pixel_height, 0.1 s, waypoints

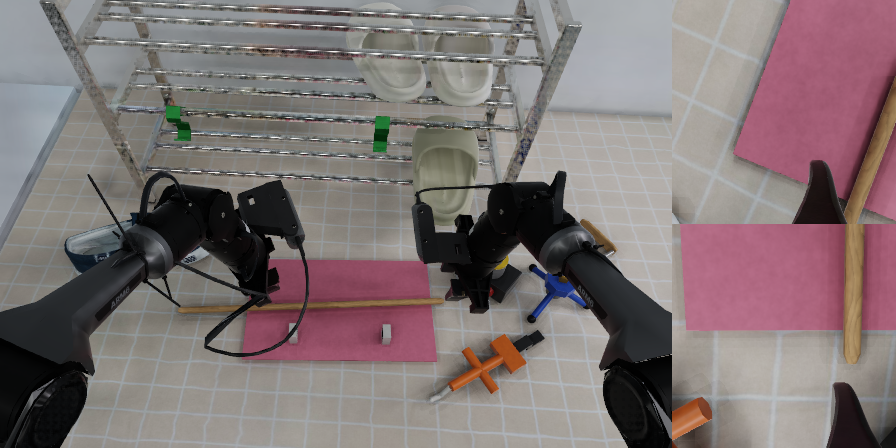R 176 689 383, -18 98 10, -4 -11 99, 40. L -104 669 389, 22 96 19, 34 11 -94, 46. Camera 764, 0 81 58, 100 0 0

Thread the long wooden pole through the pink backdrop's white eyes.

R451282075500500499501 L278310095486540506501
